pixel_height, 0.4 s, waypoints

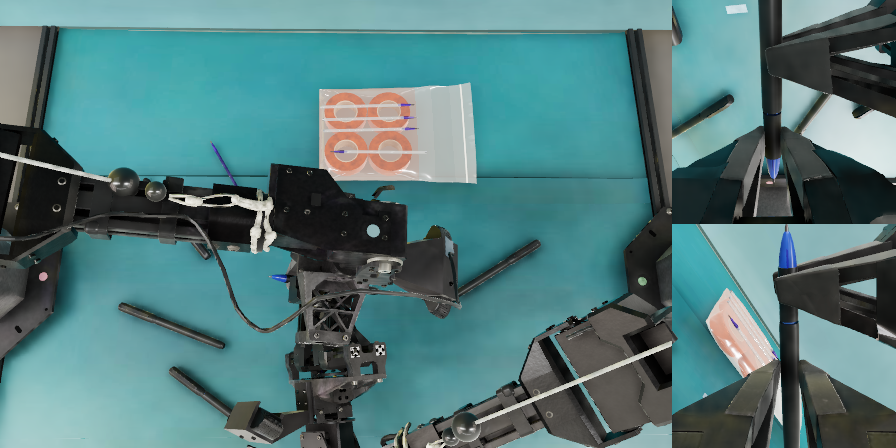R -10 697 135, -9 -8 99, 49 -87 -2, 9. L -42 671 146, -39 92 2, -4 0 -100, 6. Camera 801, 0 95 30, 100 0 0

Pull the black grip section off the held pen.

R328294104500500500491 L258272155500500500494
